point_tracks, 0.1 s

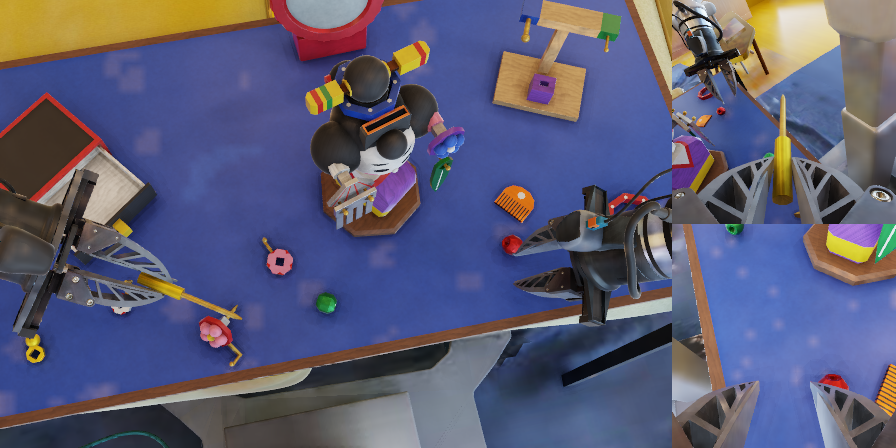R 219 51 810, -60 20 78, 15 -93 35, 32. L -166 54 647, 84 35 41, -38 93 -3, 11. Camera 1036, 0 -34 -94
0: (625.7, 251.4, 0.717)
1: (528.0, 291.1, 0.801)
2: (530.4, 247.8, 0.819)
10: (17.5, 237.3, 0.598)
11: (146.7, 298.9, 0.647)
12: (159.6, 267.4, 0.647)

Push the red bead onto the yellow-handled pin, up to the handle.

0: (632.4, 236.5, 0.723)
1: (534.4, 277.1, 0.807)
2: (536.5, 233.8, 0.825)
10: (17.6, 237.2, 0.598)
11: (148.9, 293.5, 0.647)
12: (157.3, 273.0, 0.647)
